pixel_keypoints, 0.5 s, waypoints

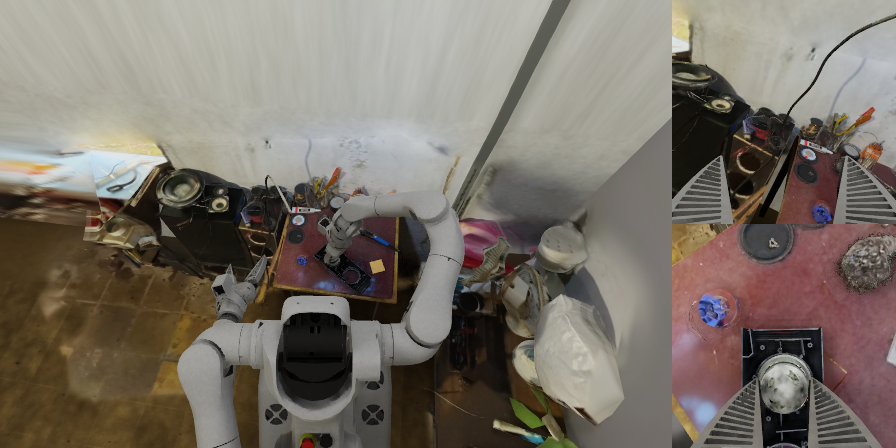R -12 130 1449, -14 42 90, 68 -61 39, 50. L -299 133 1225, 3 -58 81, 94 -27 -22, 116. Camera 1349, 1 -53 -85

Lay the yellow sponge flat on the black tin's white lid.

R502532500490559498505538502 L404597500431551499394566501
